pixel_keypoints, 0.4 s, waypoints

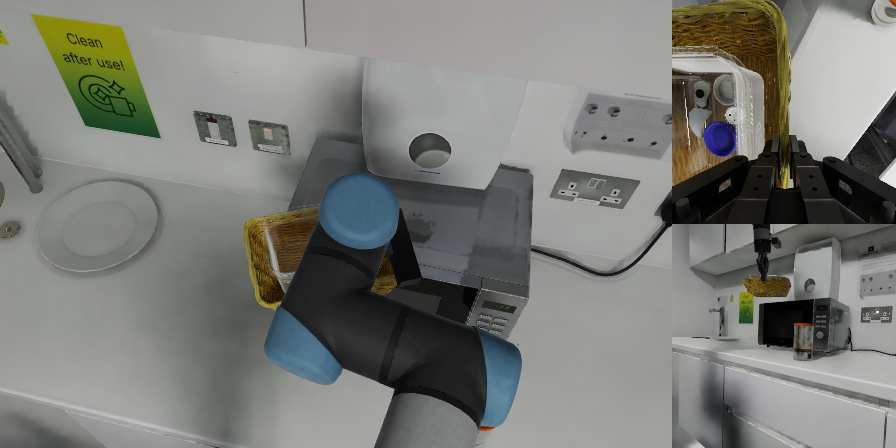R 5 95 780, -7 38 92, 23 90 -36, 7. Camera 1025, 0 -61 -79

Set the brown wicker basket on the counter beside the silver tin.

R521737456520739461519762464
